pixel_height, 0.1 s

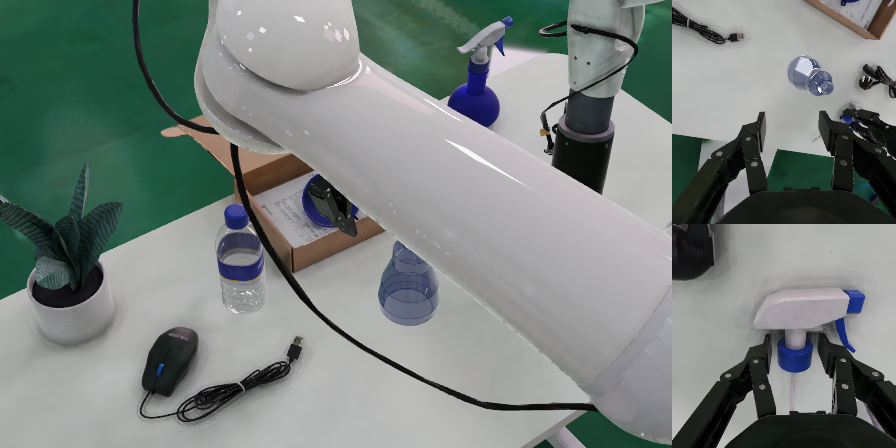R 317 1029 910, 0 99 -17, 99 -2 -12, 48. L 27 775 782, 15 97 19, 53 -24 81, 54. Camera 1050, 0 72 70, 100 0 0

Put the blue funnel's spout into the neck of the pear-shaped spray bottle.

R561272021500500500506 L361209275500500500501
